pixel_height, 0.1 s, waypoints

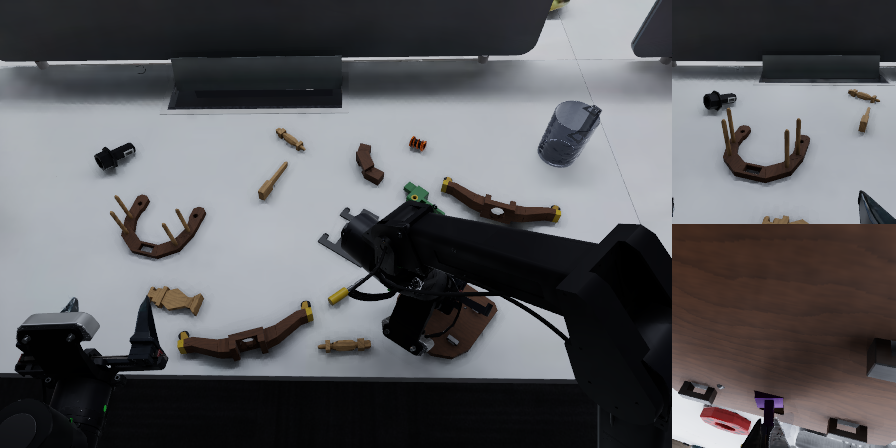R 156 672 310, 49 84 22, -73 25 64, 4. L -303 557 238, -3 10 99, 100 1 3, 88. Camera 707, -2 84 54, 100 3 0

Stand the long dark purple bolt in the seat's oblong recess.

R451291035510499511496 L110307151
